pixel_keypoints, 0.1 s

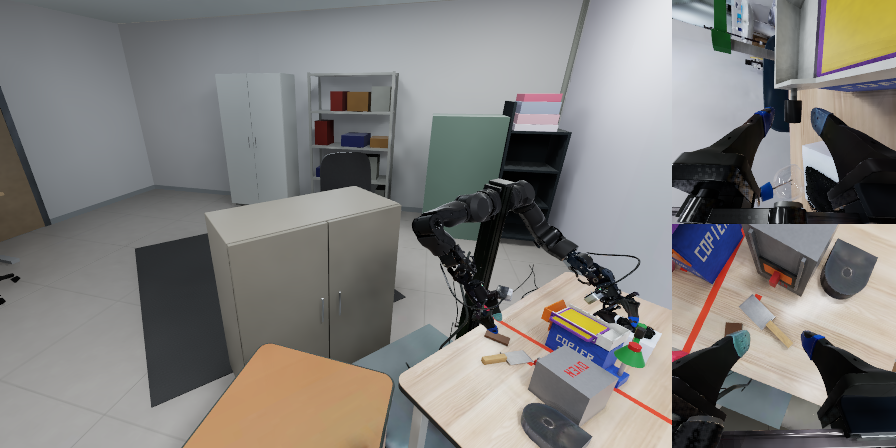R 523 328 1027, 52 85 -4, -57 31 -76, 63. L 933 335 1017, -13 73 -68, -23 64 73, 47. Camera 843, 0 -92 -39

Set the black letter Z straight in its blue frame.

R643604523664640530658663525 L772607501779663506799650498
